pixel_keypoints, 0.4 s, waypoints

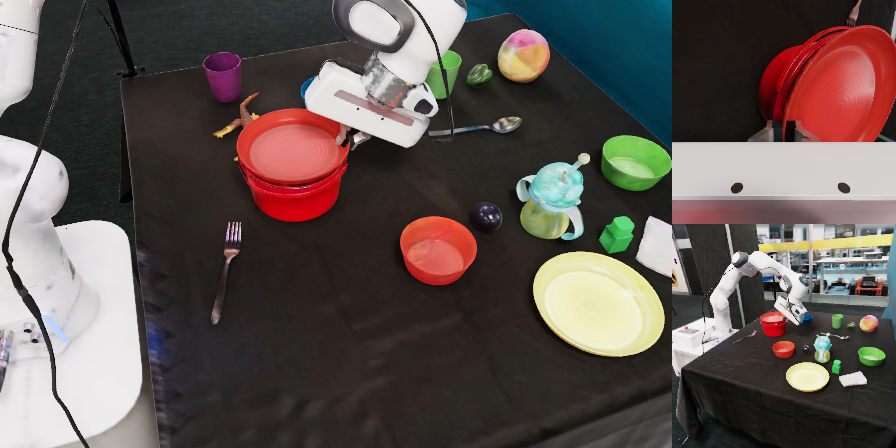R 19 -138 931, -49 64 59, -86 -25 -44, 2. Camera 704, 0 -68 -73

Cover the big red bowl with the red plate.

R551290500522382505501369495
